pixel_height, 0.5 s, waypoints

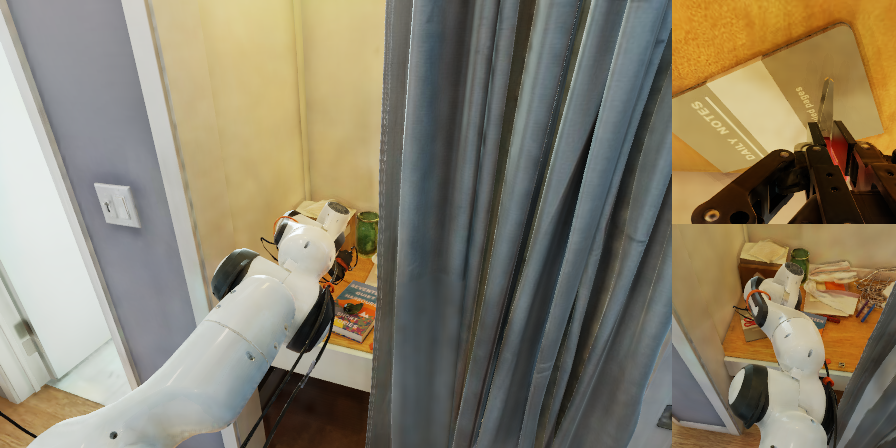R -125 722 1029, -37 91 21, -37 6 -93, 12. Camera 793, -1 43 90, 100 2 0

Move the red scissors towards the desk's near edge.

R302282085500500500488
